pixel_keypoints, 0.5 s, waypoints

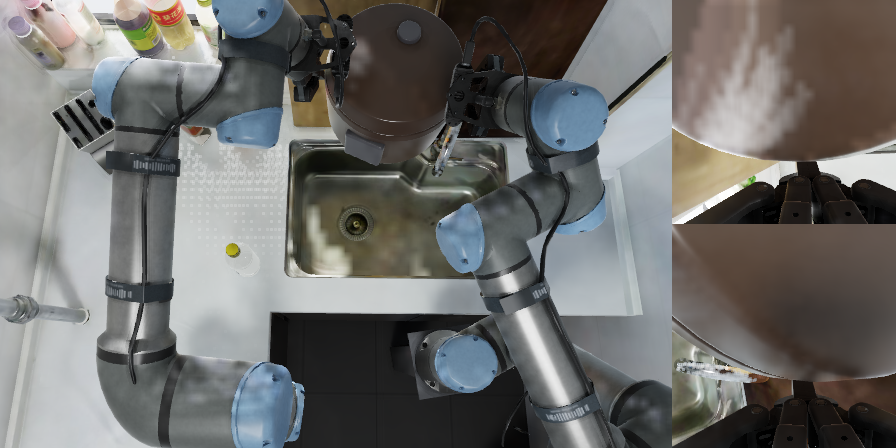R 226 -226 833, -14 -34 93, 13 -94 -32, 0. L -31 -260 840, 23 -4 97, -8 100 6, 0. Camera 1256, 0 -25 -97

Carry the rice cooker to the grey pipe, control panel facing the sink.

R641302513608306511610283509 L444256499467292499467274499
